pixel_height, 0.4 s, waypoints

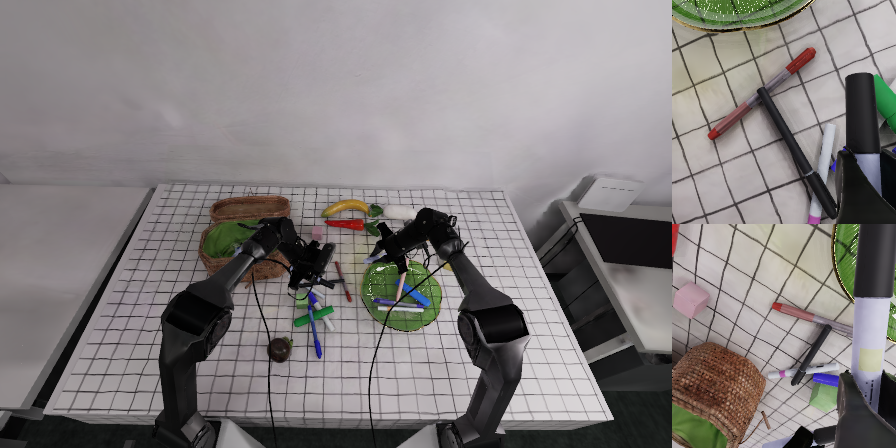R 137 735 476, -46 88 13, 40 34 -85, 14. L -31 773 429, 40 91 -6, -37 10 -92, 15. Camera 894, 2 78 63, 100 -3 0

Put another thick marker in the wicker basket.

R349255167543464509486 L287258160504462499485
